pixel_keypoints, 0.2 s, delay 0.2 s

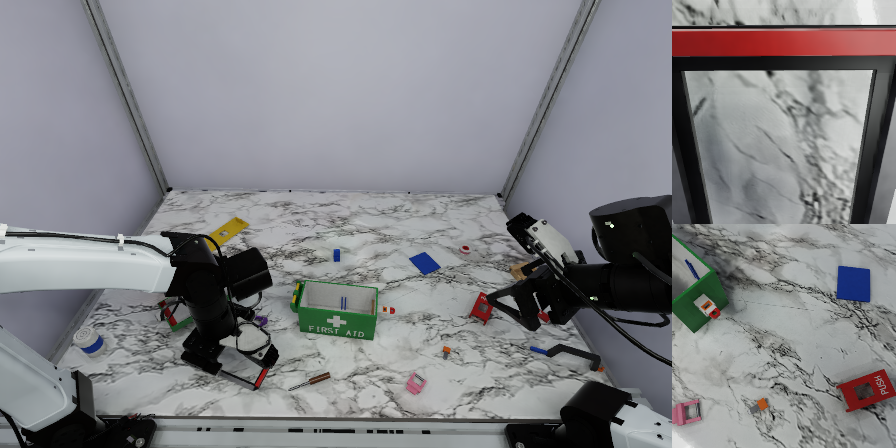R 280 97 520, -44 15 89, 81 -37 46, 95. L -202 241 611, -2 76 65, -36 60 -71, 77. Camera 643, 1 -76 -65

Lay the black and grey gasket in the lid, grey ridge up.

R761592500654617500694567500 L383639494384710529410679466
